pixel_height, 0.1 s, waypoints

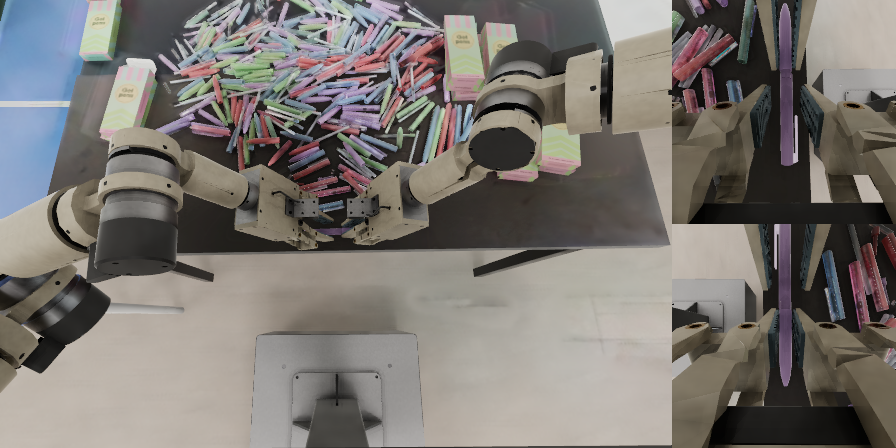R 24 538 147, -39 92 0, -1 0 100, 10. L -21 537 147, 50 86 1, 1 0 -100, 25. Base. Head 0 74. Camera 592, 0 96 28, 100 0 0

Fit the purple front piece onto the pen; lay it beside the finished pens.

R354229055500500507490 L324229056500500500501 B500500500 E500499
